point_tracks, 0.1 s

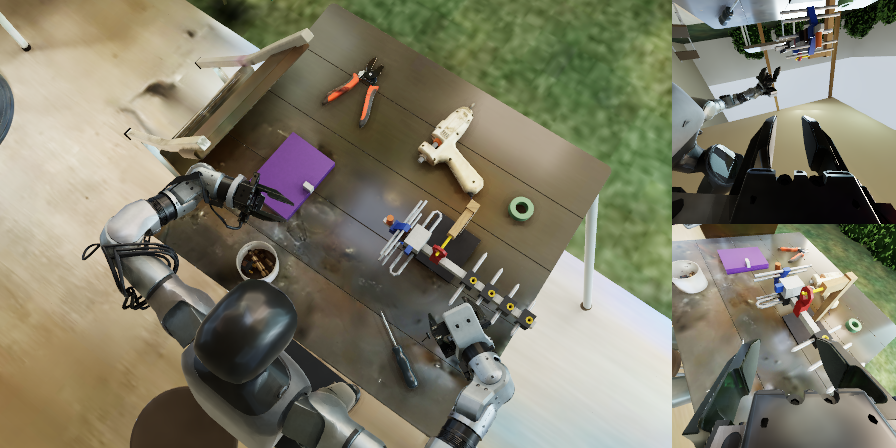R 206 156 1054, -26 -55 79, 90 -43 -1, 62. L -95 -25 1090, 93 34 -12, 36 -93 11, 28. Camera 1237, -1 -29 -96
0: (479.3, 358.7, 0.959)
1: (428.9, 319.9, 1.055)
2: (469.8, 300.3, 1.054)
10: (227.1, 189.1, 1.104)
11: (289.9, 198.7, 1.092)
12: (280.6, 222.4, 1.087)

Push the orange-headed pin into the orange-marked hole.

0: (476.4, 361.3, 0.956)
1: (427.2, 320.8, 1.051)
2: (468.7, 302.3, 1.050)
10: (227.1, 189.0, 1.104)
11: (290.0, 198.7, 1.092)
12: (280.6, 222.5, 1.087)
